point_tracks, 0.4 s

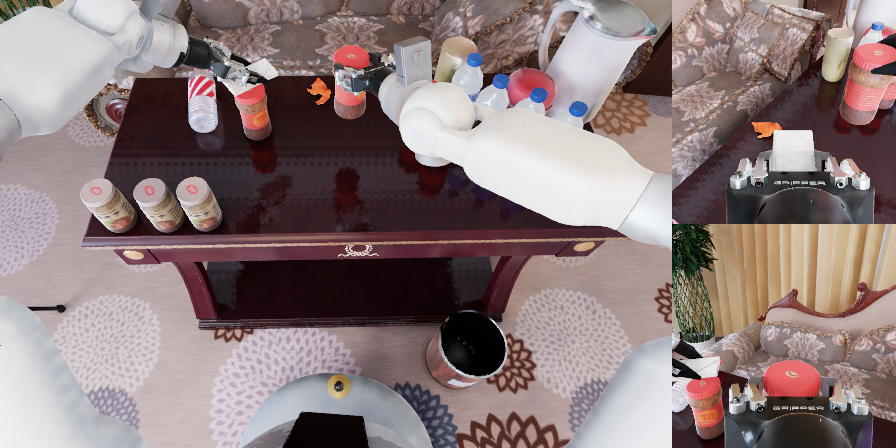R 28 -308 774, -39 -57 72, 91 -36 21, 66. L -158 -302 825, 60 -5 80, 59 70 -40, 50. Camera 764, 0 -50 -87
0: (380.7, 80.4, 0.687)
1: (329.9, 66.2, 0.765)
2: (371.3, 53.7, 0.783)
10: (205.6, 56.4, 0.729)
11: (265.9, 82.8, 0.811)
12: (247.9, 63.5, 0.839)

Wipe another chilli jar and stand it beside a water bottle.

0: (406.5, 105.5, 0.684)
1: (367.9, 83.5, 0.769)
2: (390.3, 78.1, 0.776)
10: (189.3, 57.7, 0.721)
11: (245.7, 78.5, 0.813)
12: (238.8, 71.0, 0.823)
